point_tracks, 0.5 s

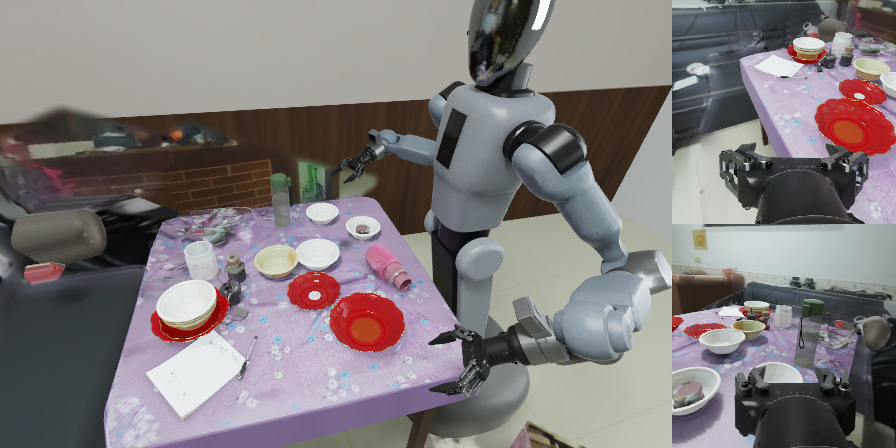R 12 -187 1394, -72 61 -33, -67 -49 56, 73. L 190 292 698, -77 41 49, 21 -56 80, 103. Camera 773, 0 -83 -56
0: (359.2, 162.3, 1.434)
1: (346.6, 183.1, 1.368)
2: (331.4, 173.9, 1.420)
10: (485.9, 352.8, 0.639)
11: (428.3, 340.8, 0.747)
12: (428.7, 394.9, 0.649)

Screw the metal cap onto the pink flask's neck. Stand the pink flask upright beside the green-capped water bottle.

0: (357.5, 160.6, 1.422)
1: (349.4, 185.5, 1.368)
2: (331.6, 175.9, 1.405)
10: (457.1, 328.4, 0.671)
11: (411.8, 319.4, 0.789)
12: (403.1, 366.3, 0.695)
